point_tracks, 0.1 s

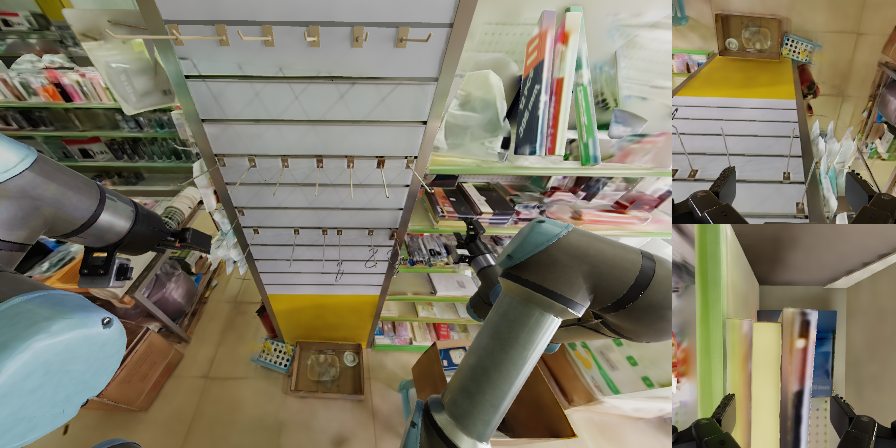R 480 8 836, 1 -67 74, 1 -74 -67, 77. L -312 52 456, -2 33 94, -100 0 -2, 88. Camera 615, 1 -74 -67
0: (475.8, 249.6, 0.747)
1: (456.3, 235.0, 0.869)
2: (466.3, 216.2, 0.804)
10: (139.2, 231.8, 0.343)
11: (160.9, 249.0, 0.455)
12: (213.0, 248.9, 0.457)

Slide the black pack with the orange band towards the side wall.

0: (472.2, 243.8, 0.767)
1: (453.7, 230.3, 0.889)
2: (463.2, 211.6, 0.824)
